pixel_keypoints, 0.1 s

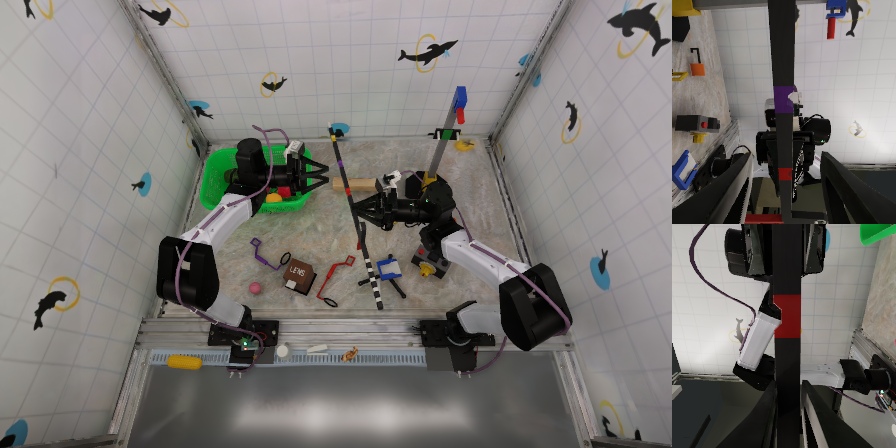R 50 -38 761, -100 -4 1, -1 48 88, 14. L -31 -127 807, 100 -4 4, 1 -47 -88, 41. Camera 945, -4 -50 -87

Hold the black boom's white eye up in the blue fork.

R570480500521473508520480492 L445429501491416505491436496
